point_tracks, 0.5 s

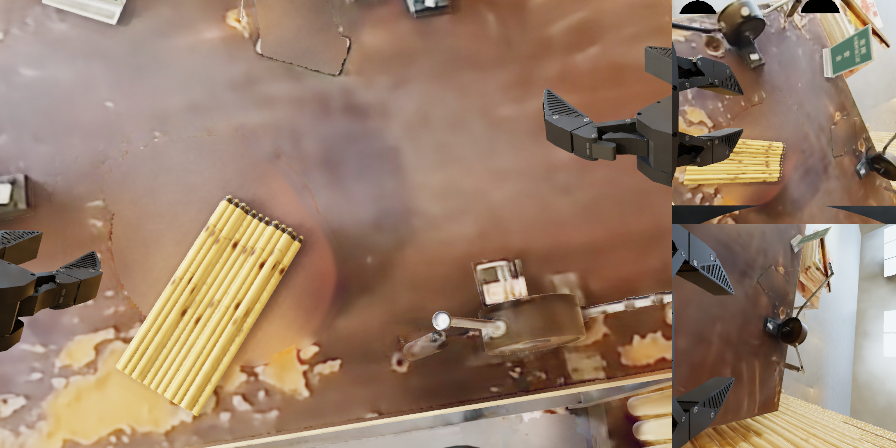R 251 -150 772, -34 -51 79, 91 -39 13, 108. L -259 30 725, 12 -17 98, 94 34 -5, 50. Camera 857, -1 -30 -95
0: (669.2, 122.8, 0.677)
1: (531.6, 97.4, 0.763)
2: (642.6, 50.4, 0.780)
10: (-11.8, 289.4, 0.607)
11: (93.8, 269.2, 0.723)
12: (25.2, 243.8, 0.726)

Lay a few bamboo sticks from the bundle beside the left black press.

10: (59.1, 263.8, 0.642)
11: (143.9, 276.7, 0.759)
12: (80.9, 247.9, 0.765)
